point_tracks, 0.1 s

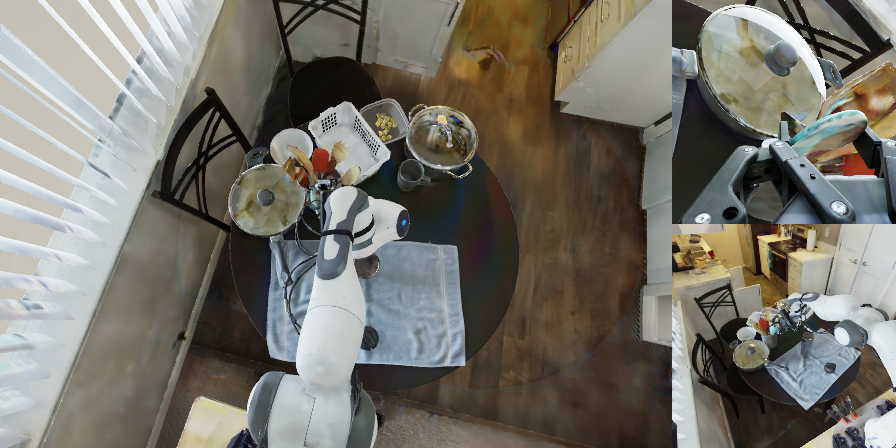R -70 -82 1058, -68 -23 69, 0 -95 -32, 59. Camera 1228, -1 -26 -96
0: (340.2, 204.9, 0.975)
1: (313.6, 209.5, 1.071)
2: (313.1, 184.7, 1.046)

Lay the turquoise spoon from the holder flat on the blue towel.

0: (338.7, 208.0, 0.942)
1: (311.4, 206.5, 1.032)
2: (311.0, 193.9, 1.020)
